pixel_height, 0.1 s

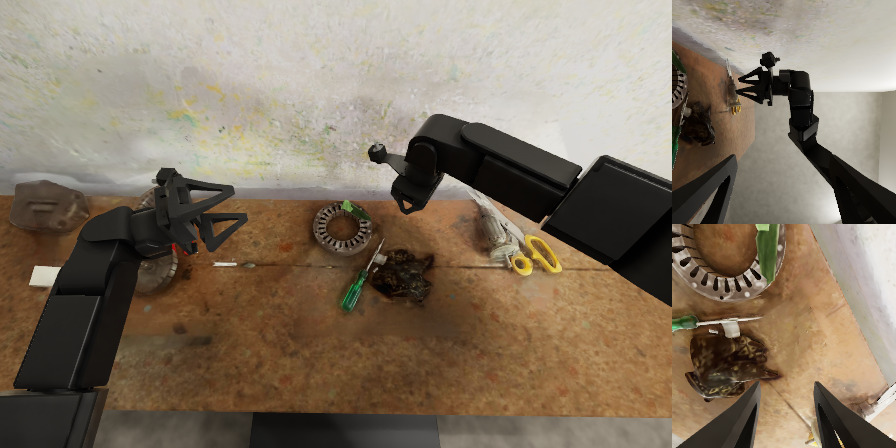R 152 509 342, 0 100 0, 57 0 82, 42. L -158 384 251, 94 0 34, 0 -100 0, 73. Base. Camera 639, 0 87 50, 100 0 0

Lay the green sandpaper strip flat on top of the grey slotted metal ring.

done
